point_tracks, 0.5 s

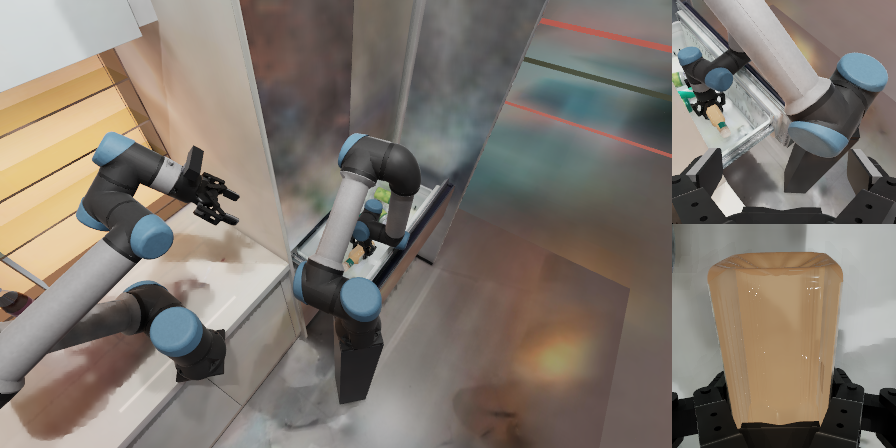R 114 137 1555, -16 74 66, 73 54 -43, 53. L -254 -38 826, 71 39 59, 19 69 -70, 84. Camera 1381, 0 -62 -78
0: (365.4, 234.8, 1.476)
1: (354.1, 248.5, 1.571)
2: (365.8, 257.4, 1.539)
10: (189.4, 187.1, 0.756)
11: (235.0, 223.3, 0.790)
12: (235.9, 195.9, 0.863)

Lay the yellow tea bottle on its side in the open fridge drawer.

0: (365.4, 234.9, 1.476)
1: (351.7, 246.7, 1.577)
2: (368.4, 259.3, 1.533)
10: (189.4, 187.1, 0.756)
11: (235.0, 223.2, 0.790)
12: (235.9, 195.9, 0.863)
